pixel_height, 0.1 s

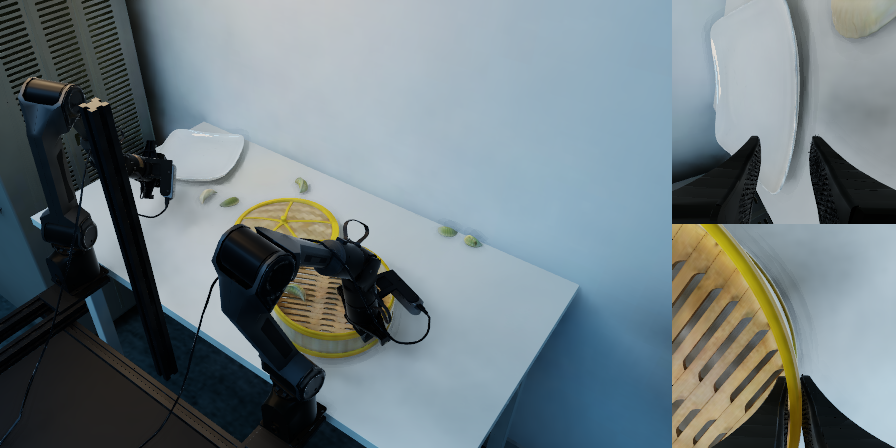R 58 912 781, 11 98 15, 54 7 -84, 8. L -435 903 1311, 32 60 73, -8 79 -61, 32. Camera 978, 0 63 77, 100 0 0

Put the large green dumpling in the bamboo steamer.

R369320101493499497492 L167172074500500500499
